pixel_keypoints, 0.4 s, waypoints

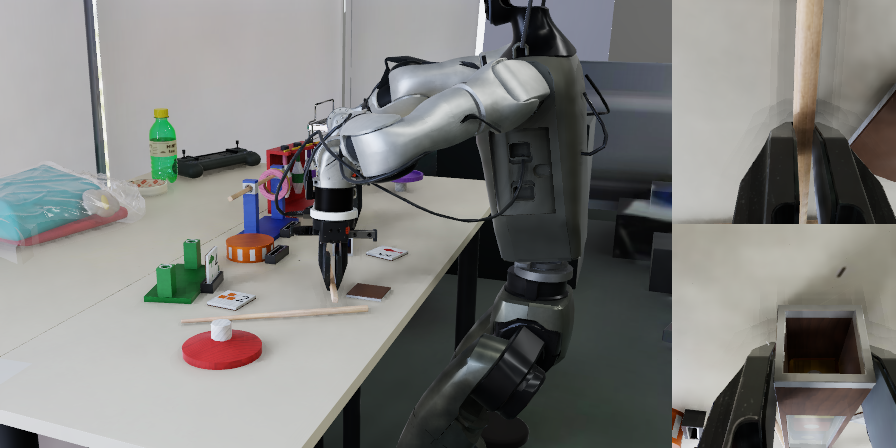R 13 -3 1402, -1 99 -16, 100 1 -2, 32. L -5 81 1119, -2 98 20, 100 0 7, 7. Camera 400, 0 -96 -27

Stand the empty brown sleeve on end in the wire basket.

R508398500496498500519498500 L493459495499584497485584498
